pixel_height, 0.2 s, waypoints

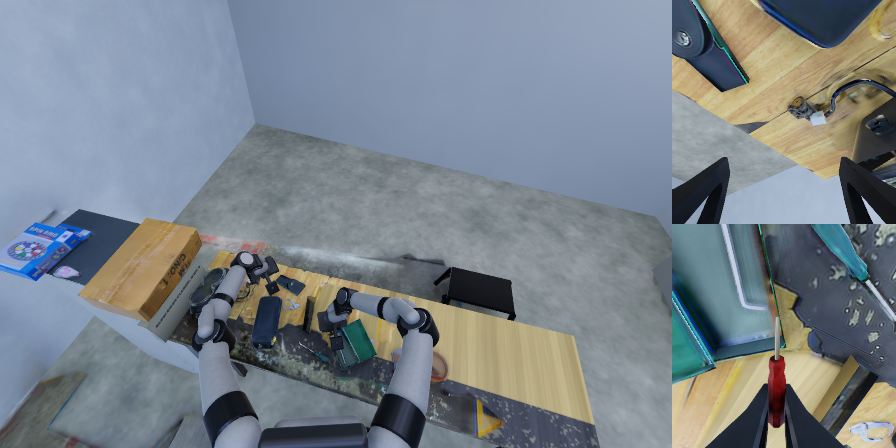R -38 1105 482, -9 99 6, -98 -8 -19, 9. L -315 1024 672, -18 94 29, -84 0 -55, 69. Camera 1184, -1 73 68, 100 2 0

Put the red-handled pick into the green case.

R337331078495489493495 L263275160500500500501
